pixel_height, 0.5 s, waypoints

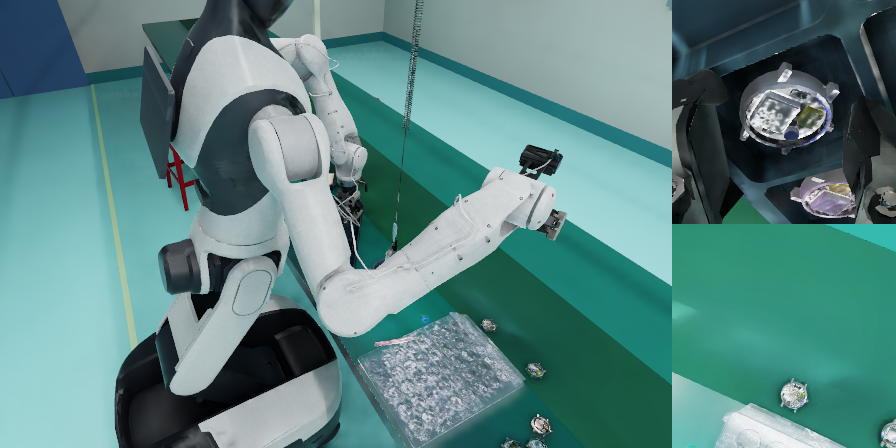R 409 525 684, 50 60 62, 78 0 -62, 120. L 40 865 1117, 0 100 0, -84 0 54, 43. Camera 886, 0 62 78, 100 0 0

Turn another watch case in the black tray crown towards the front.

L348217024500501500486
